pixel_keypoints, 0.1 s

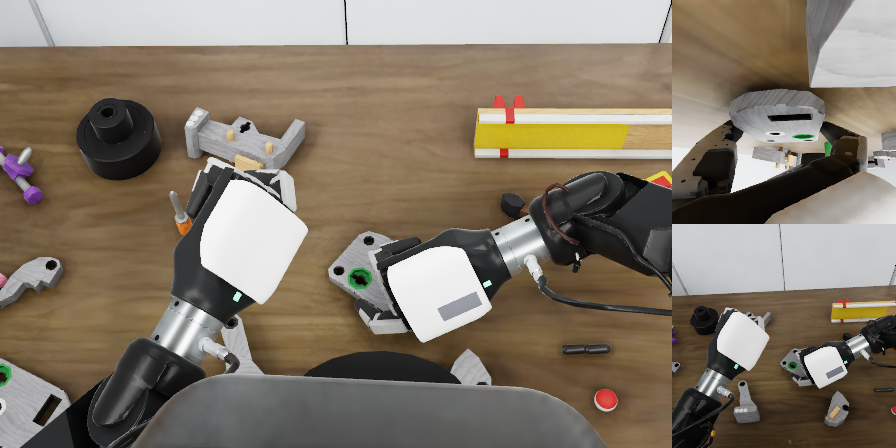R 61 61 950, -43 -5 90, -73 61 -31, 77, tips -5 90 187, -4 185 182, -14 122 115, -33 124 111, -52 127 109. L -95 -30 826, -23 -49 84, 76 -63 -16, 25, tips 9 120 179, 7 164 176, 17 123 114, 36 124 110, 55 127 108. Camera 864, -6 -52 -85

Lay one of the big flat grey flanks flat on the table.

R618608503581551499530620505t500500500 L418554500419425499378478501t500501500i500500500
